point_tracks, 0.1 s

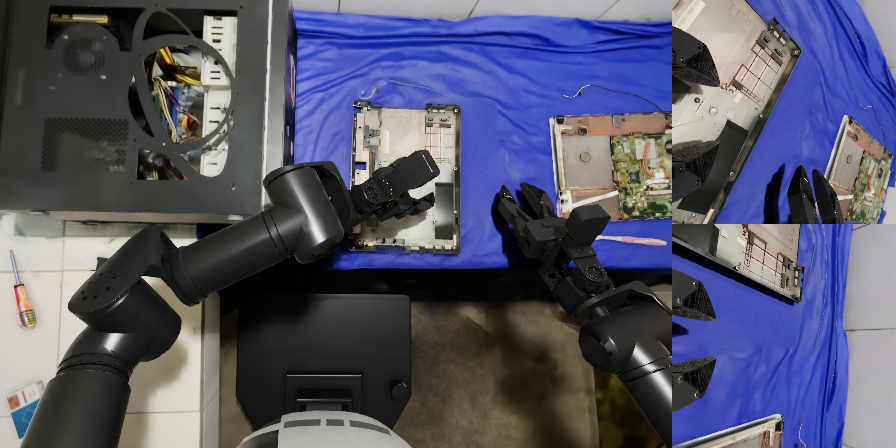R 374 -75 805, -12 -73 67, 99 -13 4, 36. L 178 -88 785, 63 -26 73, 47 88 -10, 55. Camera 843, 3 -8 -100
0: (541.3, 230.6, 0.724)
1: (500.8, 189.9, 0.803)
2: (526.7, 186.6, 0.806)
10: (391.9, 192.7, 0.697)
11: (431.8, 197.2, 0.781)
12: (413.7, 165.5, 0.789)

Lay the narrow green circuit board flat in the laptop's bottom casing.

0: (541.3, 230.6, 0.724)
1: (500.5, 189.9, 0.803)
2: (526.9, 186.4, 0.805)
10: (394.3, 205.9, 0.694)
11: (439.5, 210.2, 0.767)
12: (419.6, 178.7, 0.783)
